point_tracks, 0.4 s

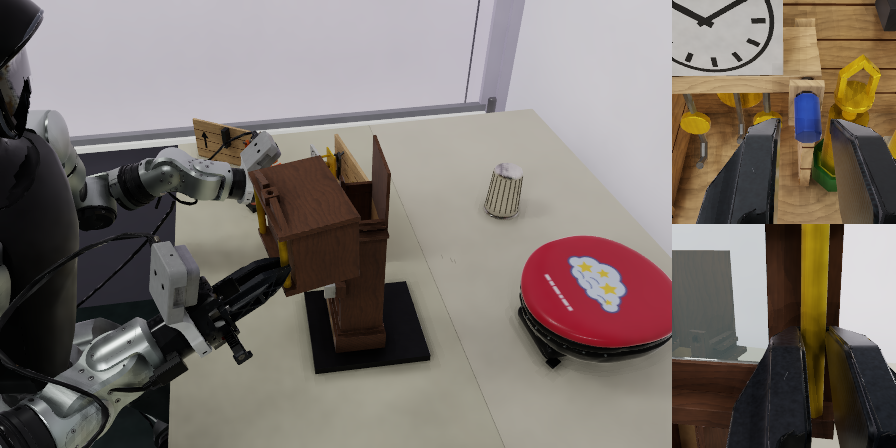R -57 44 589, 83 -52 21, 51 54 -67, 8. L -57 -55 998, 89 7 45, 32 60 -73, 18. Camera 679, -1 -78 -63
0: (168.9, 338.7, 0.564)
1: (271.3, 260.8, 0.598)
2: (284.4, 278.0, 0.579)
10: (231.2, 183.2, 0.944)
11: (304.8, 197.3, 0.984)
12: (298.5, 184.6, 1.012)

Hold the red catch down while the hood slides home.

0: (168.4, 297.4, 0.613)
1: (268.8, 235.0, 0.642)
2: (276.2, 245.9, 0.629)
10: (209.3, 185.5, 0.930)
11: (287.1, 197.7, 0.953)
12: (283.6, 184.9, 0.982)
